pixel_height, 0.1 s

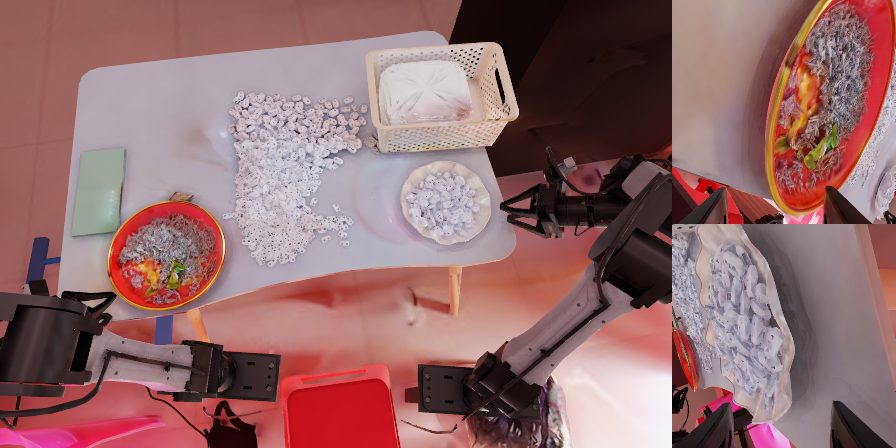R 351 762 347, -78 57 25, 54 82 -18, 48. L -405 752 153, 40 71 58, 39 -70 59, 48. Camera 816, 0 92 39, 100 -1 0

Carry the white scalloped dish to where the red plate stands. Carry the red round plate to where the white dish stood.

R504213045500501501494 L114307048500500500494
